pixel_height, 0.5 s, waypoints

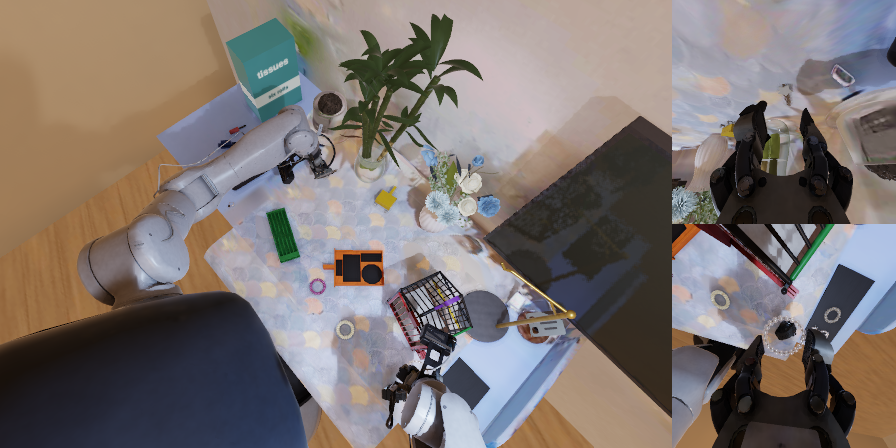R 186 830 -48, 10 97 22, 89 1 -45, 56. L -47 954 572, 24 97 9, -33 -1 94, 43. Camera 1020, 0 93 36, 100 0 0

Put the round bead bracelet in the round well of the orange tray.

R378347233499519501486 L322168066500500500499
